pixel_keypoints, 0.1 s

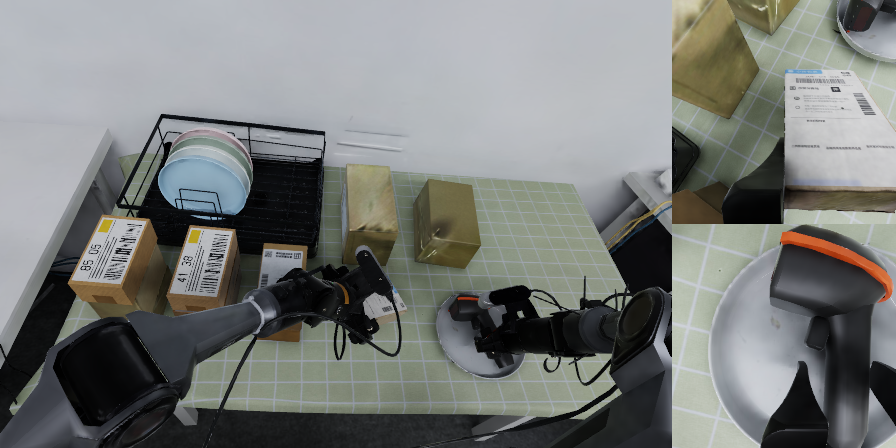R 312 228 799, -20 31 93, 95 -16 26, 56. L 44 150 740, 38 25 89, 45 79 -41, 76. Camera 765, 11 -61 -79

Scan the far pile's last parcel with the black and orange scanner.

R694665500648673507662668493 L499613500531641512517602489
